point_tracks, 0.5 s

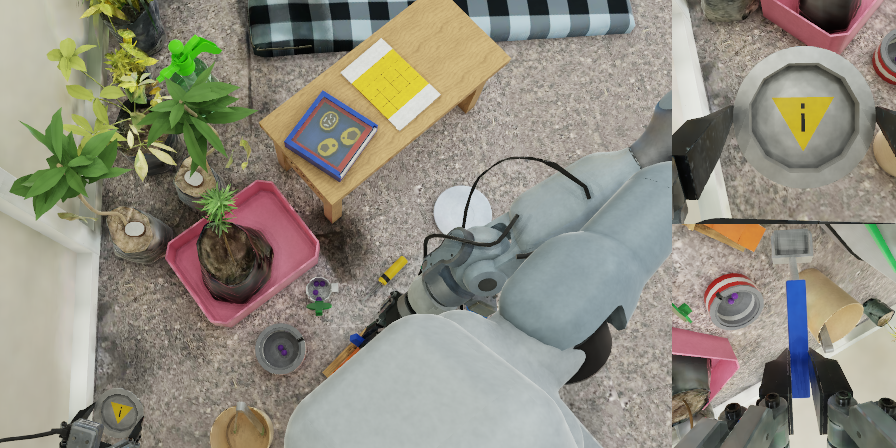R 48 206 1150, -57 52 64, -6 74 -66, 12. L -369 319 1120, 16 -41 90, 97 25 -6, 85. Camera 1436, 0 -25 -97
0: (407.4, 312.4, 1.074)
1: (363.8, 334.7, 1.161)
2: (363.2, 350.5, 1.140)
10: (82.6, 464.3, 1.012)
11: (147.8, 420.5, 1.117)
12: (88.9, 404.0, 1.123)

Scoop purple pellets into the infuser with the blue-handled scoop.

0: (366.7, 335.3, 1.054)
1: (329.6, 362.5, 1.139)
2: (331.8, 373.4, 1.127)
10: (82.4, 464.2, 1.012)
11: (144.9, 419.6, 1.117)
12: (91.7, 404.6, 1.123)
